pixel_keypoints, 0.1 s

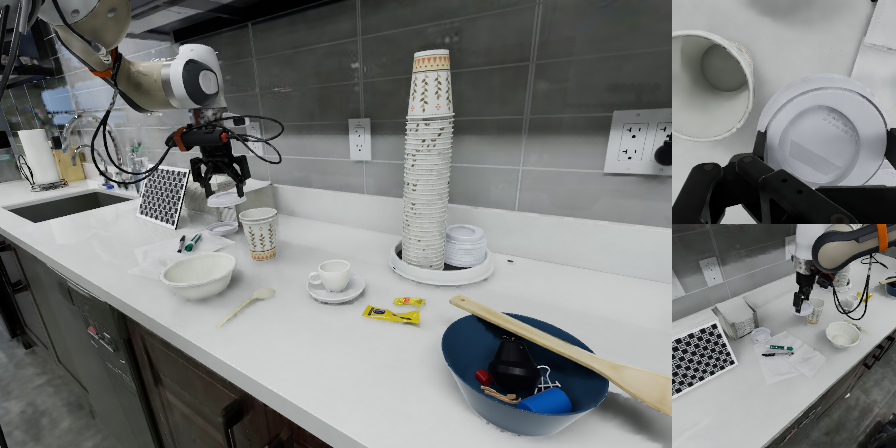R -282 -68 885, 8 94 34, -97 0 23, 84. Camera 361, -6 -94 -33

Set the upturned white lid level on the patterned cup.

R388378477413453476379452476
